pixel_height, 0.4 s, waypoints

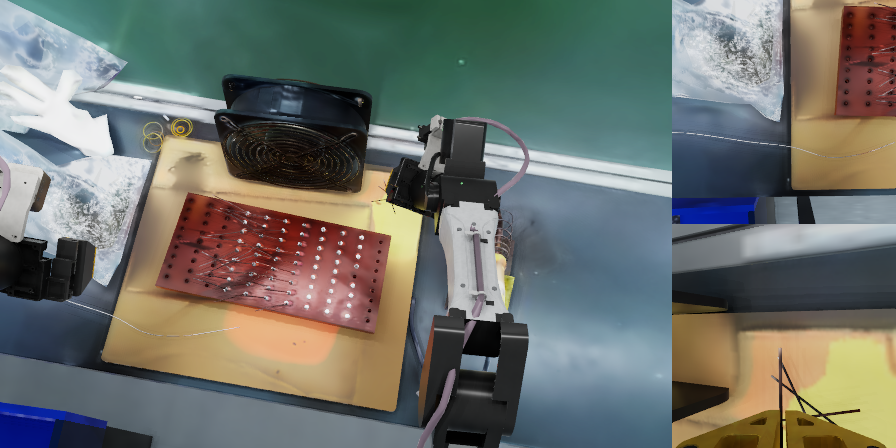R 97 1045 419, -37 82 43, 87 47 -14, 1. L -336 795 242, 7 90 44, 98 1 -18, 94. Camera 1102, 0 95 32, 100 0 0

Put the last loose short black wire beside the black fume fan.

R396192034495501499499 L035248307500500500501
